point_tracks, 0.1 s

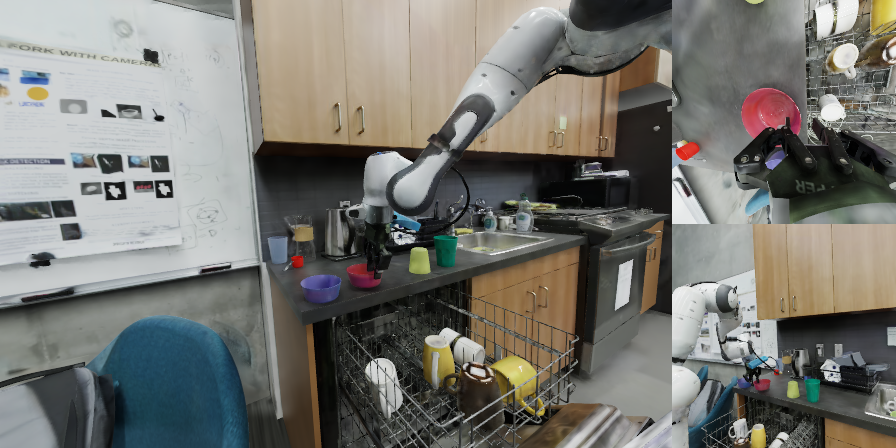R 115 144 706, -1 94 33, 30 31 -90, 45. Camera 292, -6 -99 -11
0: (376.6, 234.7, 0.666)
1: (369.4, 266.7, 0.735)
2: (379.1, 277.4, 0.677)

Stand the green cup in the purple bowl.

0: (376.0, 235.0, 0.667)
1: (369.0, 267.2, 0.734)
2: (378.5, 277.7, 0.676)
